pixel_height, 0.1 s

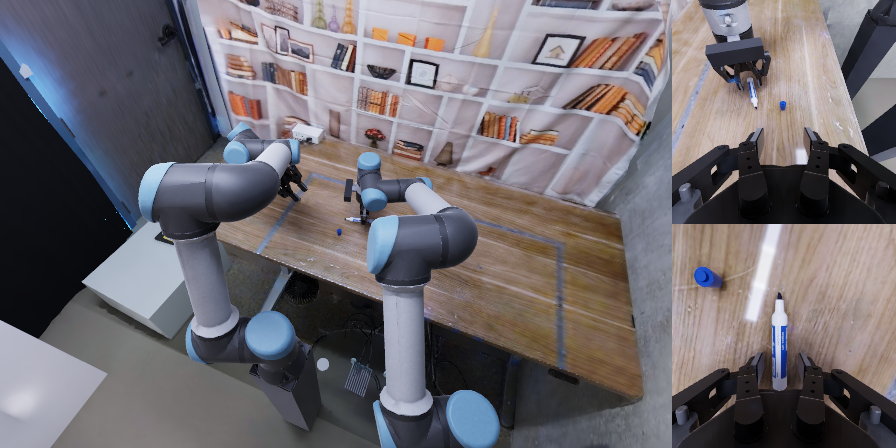R 110 1023 838, 1 100 1, 12 -1 99, 40. L -131 879 832, 66 70 -27, -38 0 -93, 45. Camera 1054, 0 79 62, 100 0 0

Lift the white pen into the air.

R364218022500500500500 L300193175500500500501
